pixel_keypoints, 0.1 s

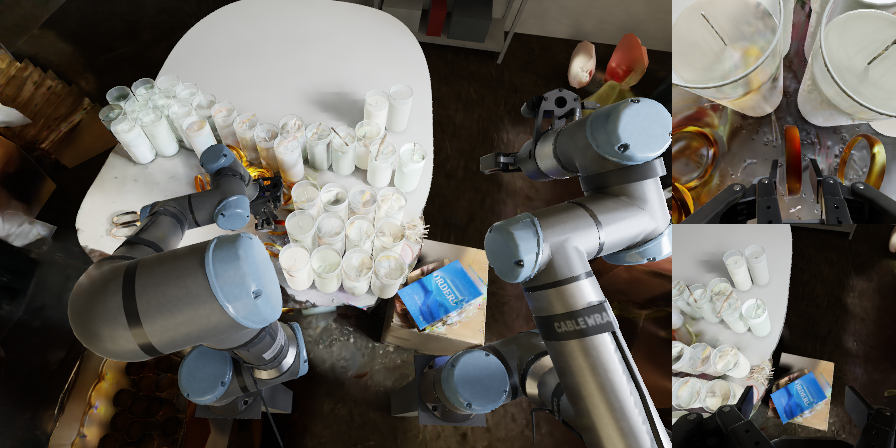R 346 -110 722, 2 -1 100, 100 3 -2, 88. L -184 -5 1072, 28 46 84, 5 87 -49, 33. Camera 1011, -2 -49 -87

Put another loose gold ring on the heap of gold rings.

L420466501438507503439488499
